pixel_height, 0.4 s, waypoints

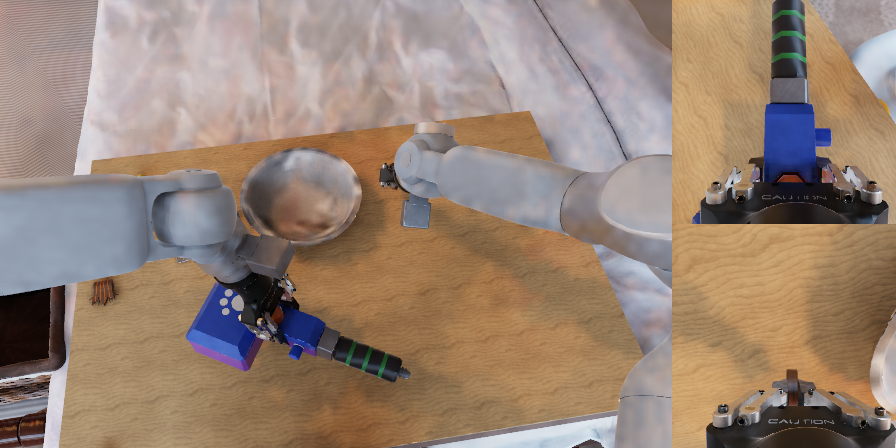R 118 857 633, -6 85 52, -99 -11 7, 10. L -70 786 299, 31 94 -12, -37 0 -93, 42. Camera 977, 0 85 53, 100 0 0

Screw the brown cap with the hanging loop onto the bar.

R390212129458521519490 L291330191500500500486
